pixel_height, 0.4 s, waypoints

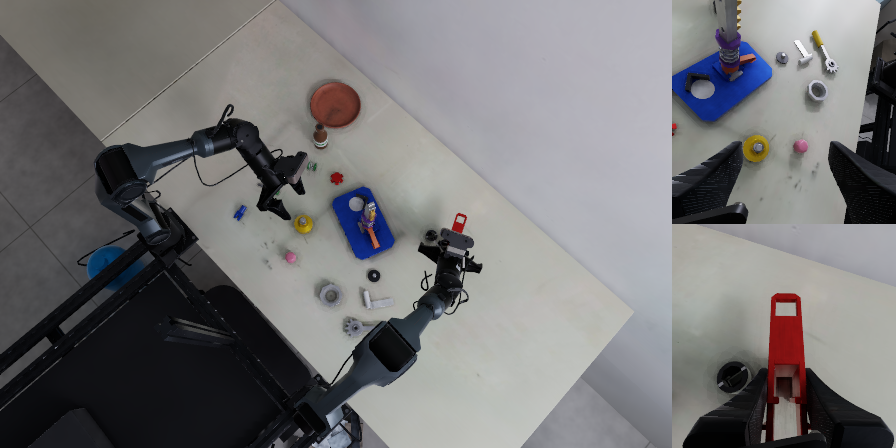R 303 1289 303, 26 71 66, 93 0 -36, 31. L -107 1146 373, 45 76 -46, -38 -31 -87, 78. Camera 1337, 0 96 27, 100 0 0

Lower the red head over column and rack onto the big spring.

R453243069500500500469 L293203192500500500501
